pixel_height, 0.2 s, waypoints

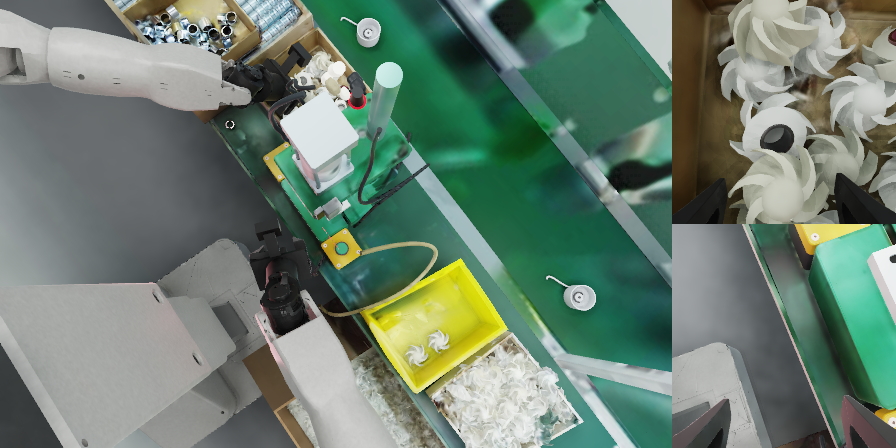R -119 985 62, -15 82 55, 97 0 25, 61. L -104 1074 431, 38 86 33, 65 0 -76, 60. Camera 1117, -1 99 11, 100 1 0

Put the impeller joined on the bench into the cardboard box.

R280247132500500500501 L290084068499500501501
